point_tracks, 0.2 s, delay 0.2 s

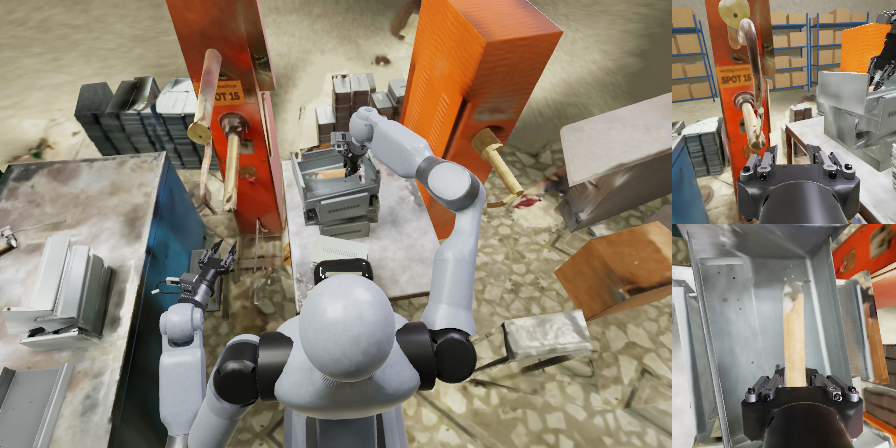R 35 -186 1298, -18 31 93, -13 -95 29, 30. L -335 58 1119, 18 -65 74, 98 18 -9, 44. Camera 1167, -1 -56 -83
0: (353.1, 156.4, 1.186)
1: (346.6, 178.7, 1.291)
2: (344.8, 166.3, 1.305)
10: (211.7, 271.1, 1.031)
11: (238.4, 244.4, 1.117)
12: (218.9, 240.6, 1.122)

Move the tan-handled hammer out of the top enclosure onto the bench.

0: (351.6, 147.0, 1.125)
1: (344.2, 167.0, 1.235)
2: (343.4, 161.7, 1.241)
10: (218.6, 268.1, 1.023)
11: (247.9, 245.1, 1.112)
12: (229.2, 238.3, 1.117)
